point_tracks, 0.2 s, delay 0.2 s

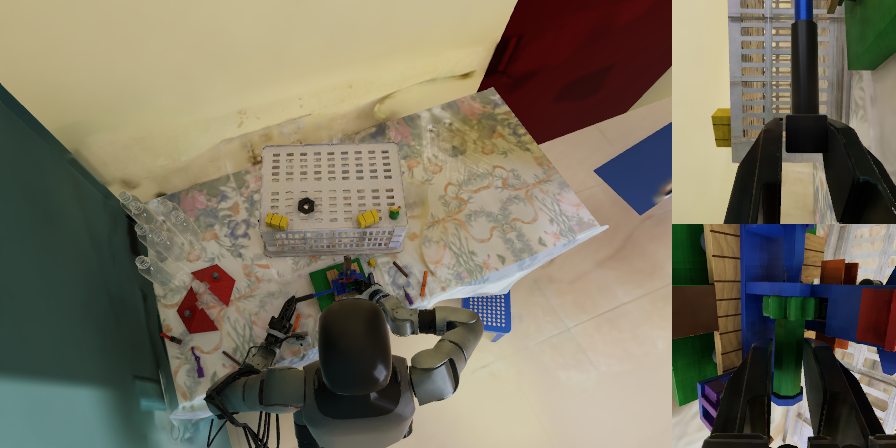R 61 172 1114, -43 -20 88, -20 -93 -31, 15. L -121 214 1097, 38 -83 40, -1 43 90, 20. Camera 1163, 0 -43 -90
0: (379.6, 300.1, 1.008)
1: (358.6, 289.7, 1.119)
2: (356.4, 279.0, 1.108)
10: (273.9, 341.2, 1.049)
11: (293.6, 302.1, 1.115)
12: (292.3, 298.6, 1.079)

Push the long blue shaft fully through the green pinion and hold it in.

0: (379.6, 300.1, 1.008)
1: (358.1, 287.4, 1.117)
2: (356.9, 281.2, 1.111)
10: (272.9, 340.5, 1.049)
11: (291.5, 300.2, 1.106)
12: (290.9, 298.4, 1.088)
